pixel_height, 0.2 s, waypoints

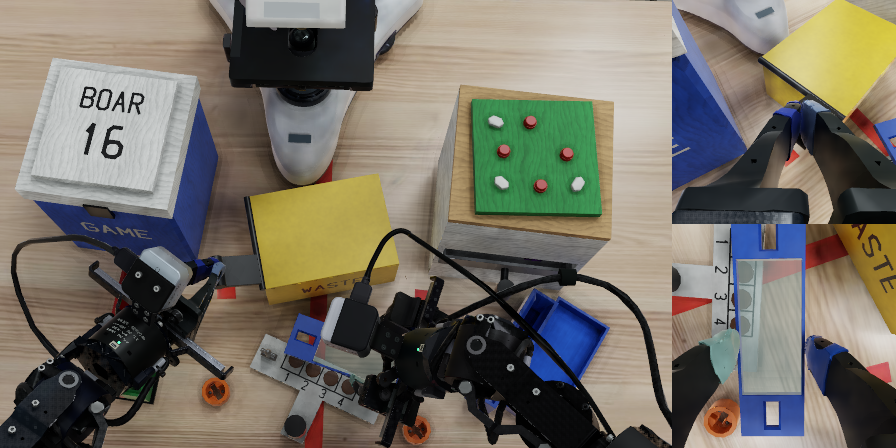R 33 855 151, -45 88 16, 34 1 94, 44. L -118 789 230, 55 42 72, 79 0 -61, 0. Camera 903, 0 94 33, 100 0 0

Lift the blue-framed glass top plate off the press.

R385351040500499498456 L216267114500500500500
